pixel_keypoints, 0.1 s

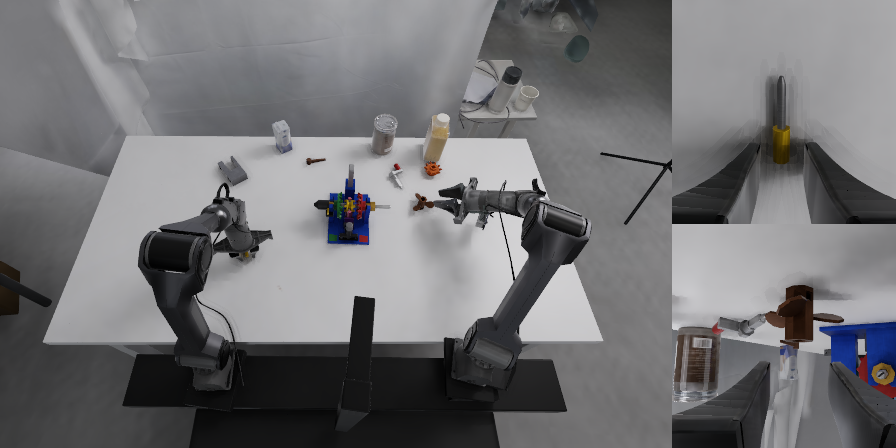R 304 -72 1053, -77 -9 63, -47 75 -46, 35. L -248 84 1013, -2 52 85, 95 -25 18, 23. Camera 927, 2 -52 -85

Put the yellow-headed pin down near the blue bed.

R647467501606456498601472502 L403512503418542501406547503
